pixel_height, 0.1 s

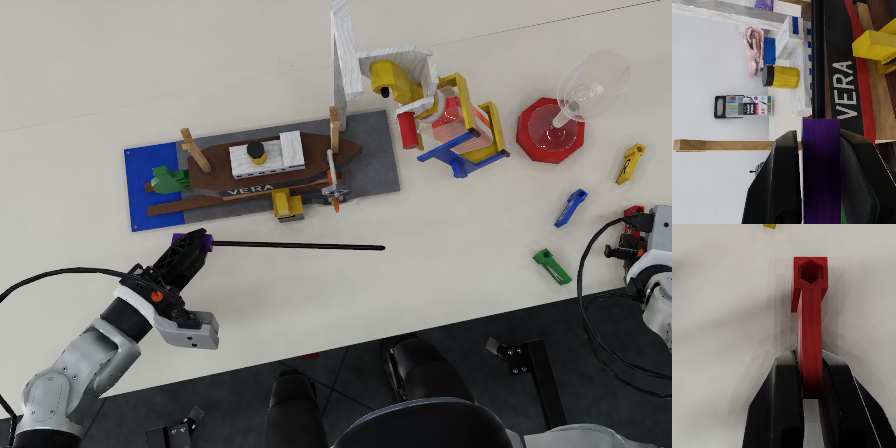R 401 832 142, 11 77 63, 99 0 -17, 6. L -154 693 116, 57 29 77, 3 93 -37, 15. Camera 844, 0 98 19, 100 0 0

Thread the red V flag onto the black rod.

R633239019500500500494 L200242150500500500485
